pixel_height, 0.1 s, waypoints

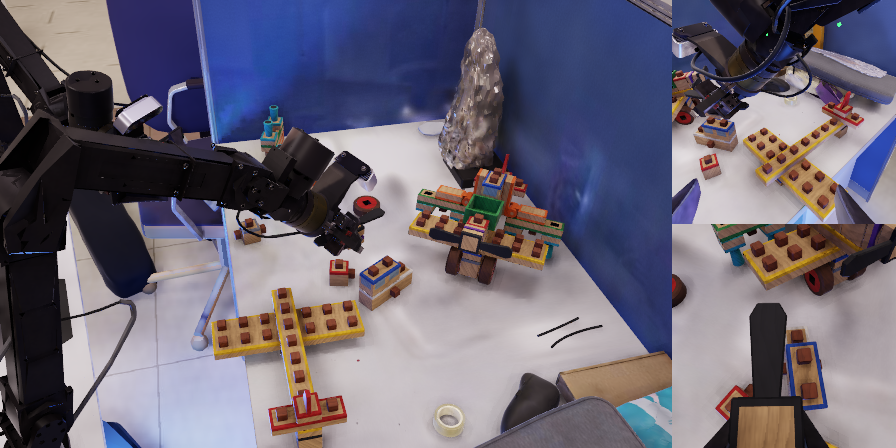R 22 604 727, 57 70 43, 61 0 -80, 31. L -223 523 747, 85 16 -50, -51 1 -86, 77. Camera 740, 0 63 78, 100 0 0

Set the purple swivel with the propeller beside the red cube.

R338219133500513501470 L172158232501494503501
